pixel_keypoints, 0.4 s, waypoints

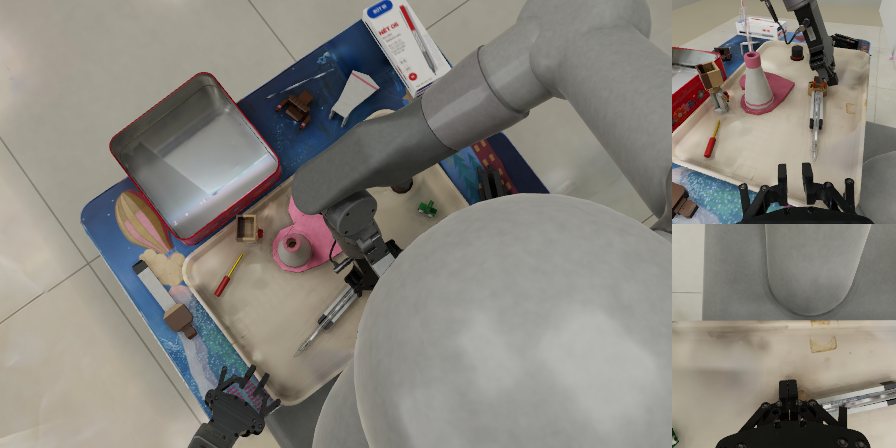R 68 84 1215, 26 46 85, -77 63 -10, 0. L -111 215 1158, 48 -75 46, 86 50 -8, 15. Camera 1241, 0 -16 -99

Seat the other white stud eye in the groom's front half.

R525529500550578500539591500 L373843500430739500411722500
